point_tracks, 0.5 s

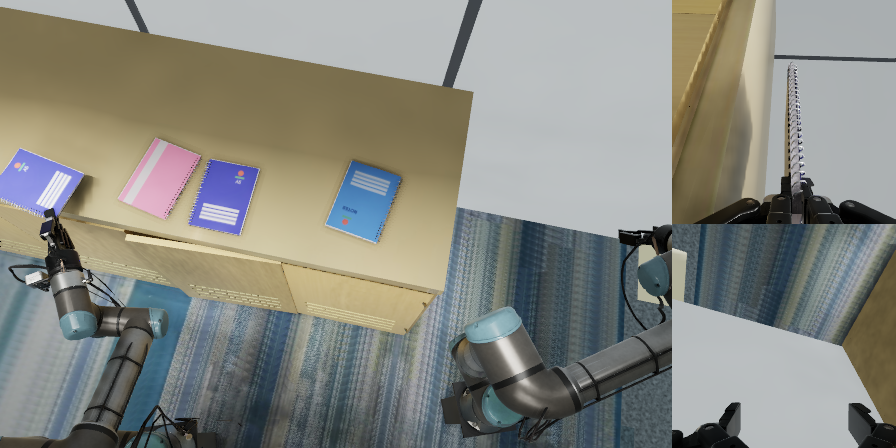R 783 20 1429, -7 -14 99, -99 9 -5, 88. L -712 -23 1374, -38 -87 32, 0 -35 -94, 10. Camera 1753, 0 -35 -94
0: (667.0, 239.7, 1.311)
1: (656.3, 229.9, 1.432)
2: (616.5, 233.6, 1.426)
10: (62.1, 257.5, 1.335)
11: (48.6, 212.7, 1.359)
12: (54.4, 217.1, 1.388)

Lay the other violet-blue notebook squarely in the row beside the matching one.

10: (77.7, 249.3, 1.339)
11: (71.9, 204.0, 1.372)
12: (75.5, 207.1, 1.391)
